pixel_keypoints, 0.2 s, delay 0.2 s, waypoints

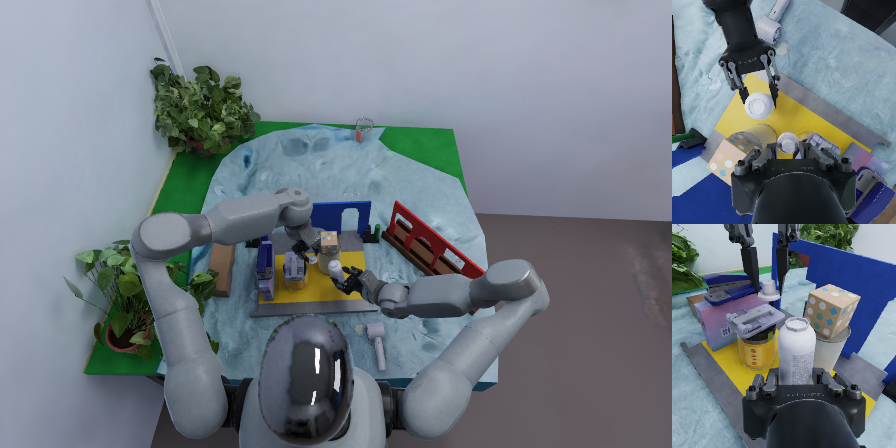R -1 170 1384, -57 -17 80, 66 -68 32, 44. L -79 113 1315, 13 53 84, -79 56 -23, 31. Camera 1397, 1 -55 -84

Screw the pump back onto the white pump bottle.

R516587511494578516497572505 L473526491479556494483550489
